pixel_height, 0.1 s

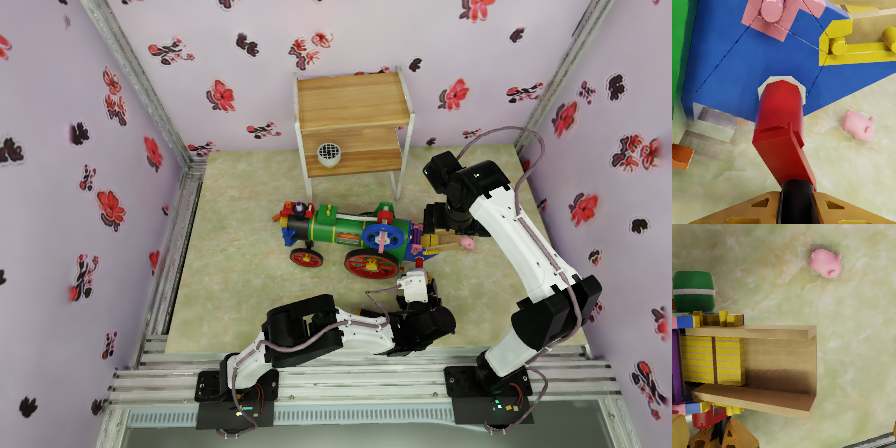R 263 728 431, 21 95 22, 97 -17 -17, 88. L 207 866 363, 28 29 92, 90 -41 -15, 13. Camera 961, -2 85 53, 100 2 0

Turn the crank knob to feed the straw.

R455229233500500500501 L426274124505496490496
